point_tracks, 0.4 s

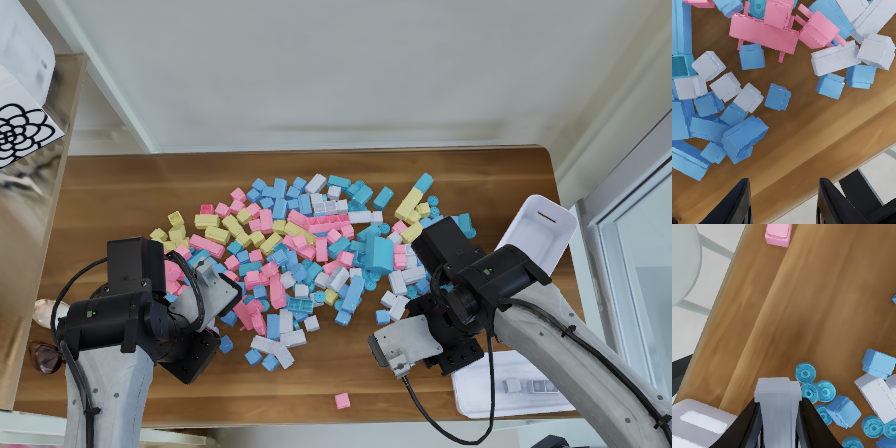R 116 181 738, -28 54 79, -43 -81 39, 19. L -192 166 727, 11 28 95, 82 52 -25, 33. Camera 865, -1 -40 -92
0: (458.2, 318.6, 0.643)
1: (425.0, 364.5, 0.730)
2: (411.6, 339.7, 0.745)
10: (161.0, 336.8, 0.613)
11: (212.8, 354.5, 0.721)
12: (184.1, 332.4, 0.734)

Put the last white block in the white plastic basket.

0: (519.2, 342.9, 0.618)
1: (468.4, 374.5, 0.713)
2: (463.1, 356.7, 0.723)
10: (166.8, 352.1, 0.627)
11: (222.6, 366.7, 0.732)
12: (199.2, 339.2, 0.749)
